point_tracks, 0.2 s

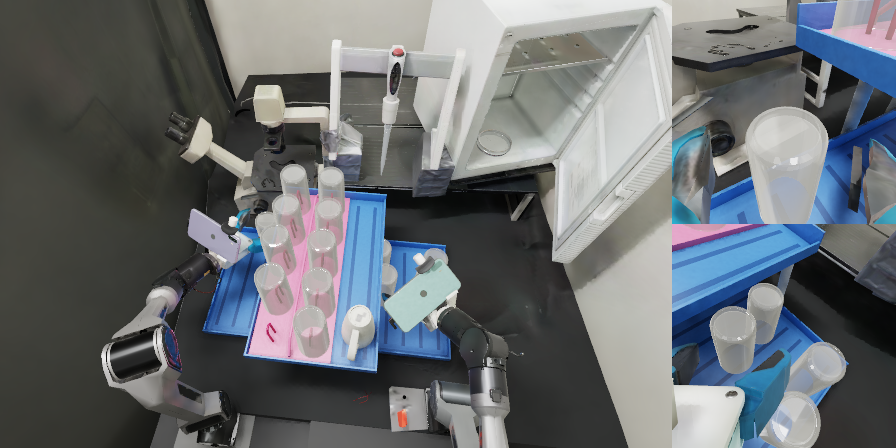R 167 151 913, -27 -26 93, 80 -59 7, 94. L -198 2 1053, 55 -47 69, 82 47 -33, 91. Camera 993, -1 -56 -83
0: (428.3, 308.3, 0.801)
1: (385.4, 299.3, 0.909)
2: (422.0, 271.4, 0.916)
10: (235.1, 246.4, 0.970)
11: (281.2, 233.9, 1.034)
12: (251.6, 215.7, 1.071)

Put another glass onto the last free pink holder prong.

0: (441.9, 300.5, 0.787)
1: (400.6, 287.1, 0.901)
2: (442.4, 265.5, 0.900)
10: (238.2, 243.9, 0.974)
11: (278.9, 228.7, 1.044)
12: (260.2, 216.8, 1.068)
